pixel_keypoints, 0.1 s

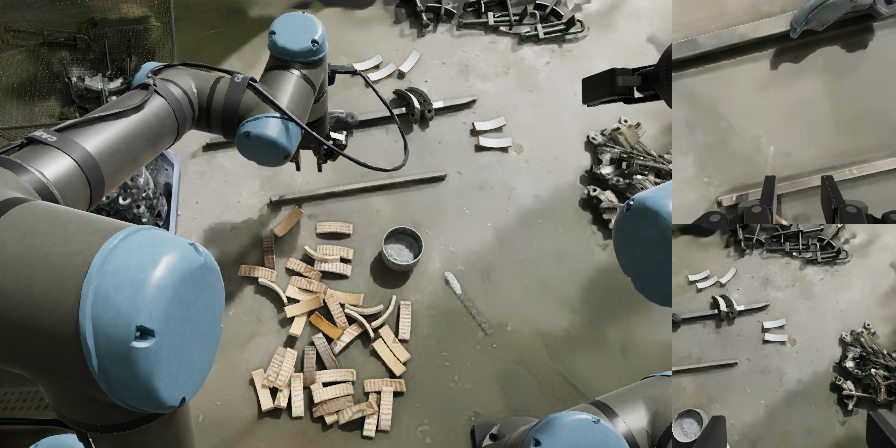R 330 -144 646, 0 -6 100, 100 -5 0, 88. L -47 -106 1014, 2 41 91, 100 5 -4, 33. Camera 950, -1 -42 -91

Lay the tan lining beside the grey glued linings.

L458378489479440487448428493
